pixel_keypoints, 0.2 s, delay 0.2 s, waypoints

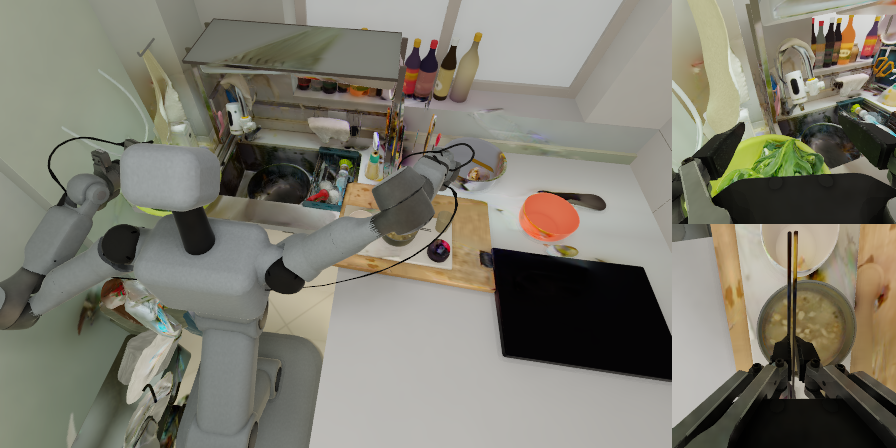R 227 -4 1208, -17 53 83, 25 -79 56, 9. L -586 -269 1179, 39 -57 72, 91 34 -22, 100. Camera 1336, 0 -57 -82

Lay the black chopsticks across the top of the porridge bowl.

R574469533562501533562494528
